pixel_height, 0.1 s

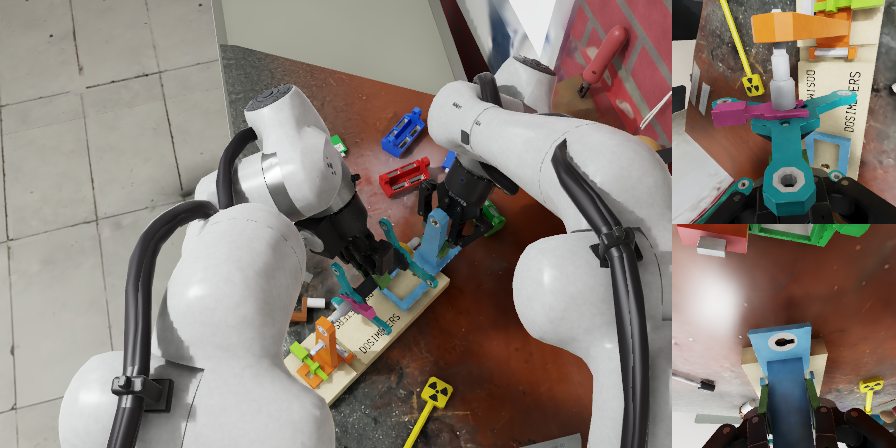R 165 1134 642, -34 87 -36, 72 0 -70, 35. L 62 1053 536, 43 85 -32, -65 53 54, 22. Camera 1208, 0 86 51, 100 0 0

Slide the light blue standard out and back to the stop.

R435244074500500500465 L374281155500500500478
